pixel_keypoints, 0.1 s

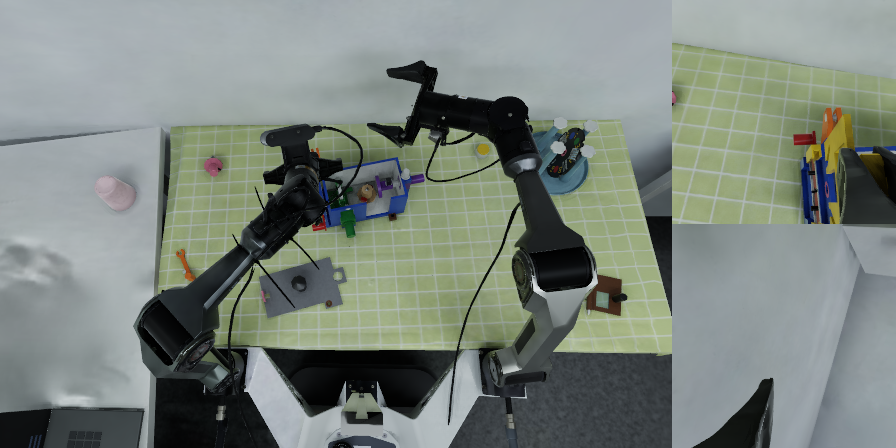R 91 -230 778, -88 -28 39, -33 94 -6, 99. L -62 -128 815, -4 -43 90, 98 -17 -4, 11. Camera 999, -6 -33 -94

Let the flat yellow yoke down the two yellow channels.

R611333500559270502538362500 L471438524475407521466410520
